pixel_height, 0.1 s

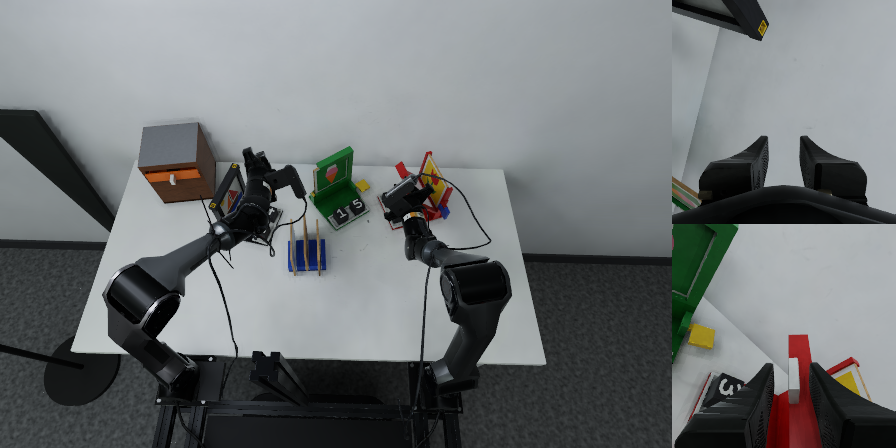R 189 850 573, -7 28 96, 70 -67 24, 28. L -170 754 576, -7 39 92, -32 -88 35, 26. Camera 1001, 1 88 47, 100 -1 0

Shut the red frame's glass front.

R402183150501500500501 L263161247500500500501
